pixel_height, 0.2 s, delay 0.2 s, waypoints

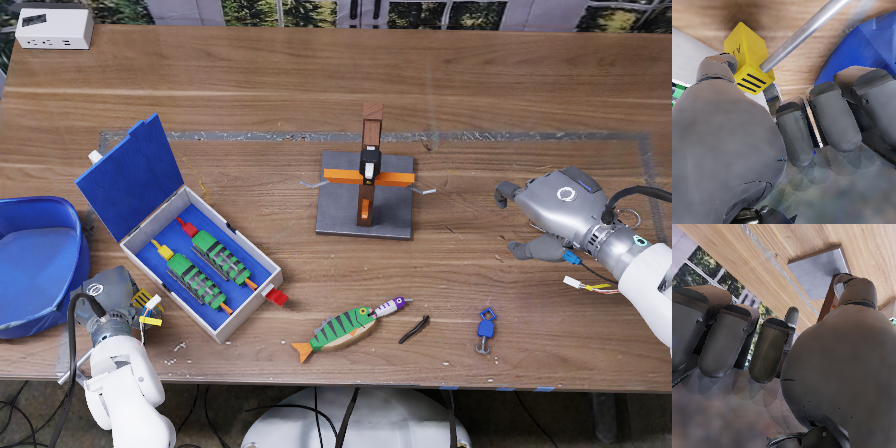R 246 924 406, -5 97 25, 19 25 -95, 48, tips -76 -133 228, -75 -191 230, -35 -148 128, -15 -150 123, 1 -156 118. L -313 1130 357, 6 100 7, -75 0 66, 32, tips -58 149 221, -58 191 221, -27 155 120, -5 155 118, 13 161 109. Camera 1195, 0 92 40, 100 0 0

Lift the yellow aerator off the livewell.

R512224271500500500502t500499500i500500500 L146306051500501499468
